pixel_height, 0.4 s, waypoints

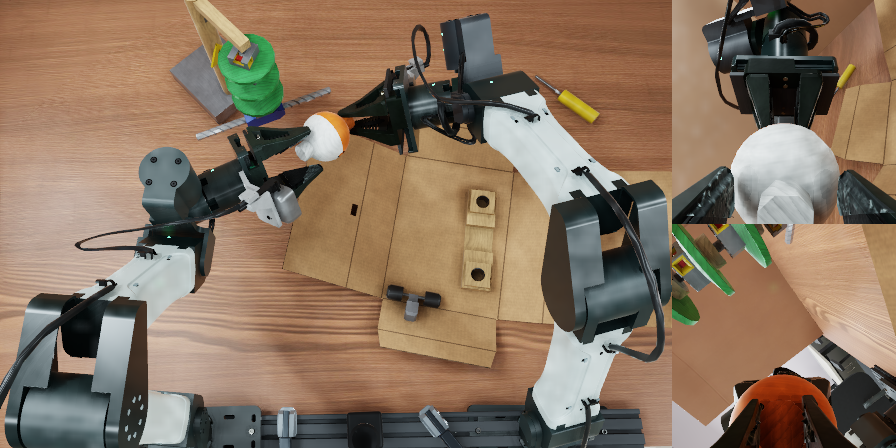R -16 702 386, -97 25 -4, 23 80 -55, 22. L -69 680 329, 90 5 43, 22 81 -54, 45. Camera 890, -4 95 32, 100 5 0

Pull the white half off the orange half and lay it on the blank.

R351119188500501500478 L306152209499499500455
